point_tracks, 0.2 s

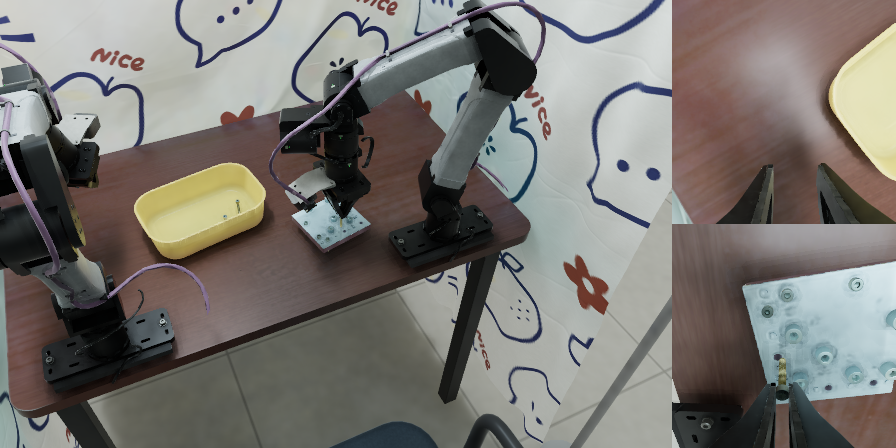R 11 -25 1066, 1 71 71, -46 -62 63, 7. L -437 -74 1009, 3 34 94, 100 5 -5, 24. Camera 828, 0 -70 -71
0: (341.6, 159.0, 0.981)
1: (345.1, 214.8, 1.058)
2: (338.4, 205.9, 1.075)
10: (51.9, 149.5, 0.897)
11: (97.9, 182.0, 1.008)
12: (73.4, 180.8, 1.010)

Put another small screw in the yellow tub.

0: (311.6, 133.3, 0.963)
1: (316.4, 190.8, 1.042)
2: (311.7, 183.6, 1.056)
10: (52.0, 149.5, 0.897)
11: (98.1, 182.0, 1.008)
12: (73.5, 180.8, 1.010)
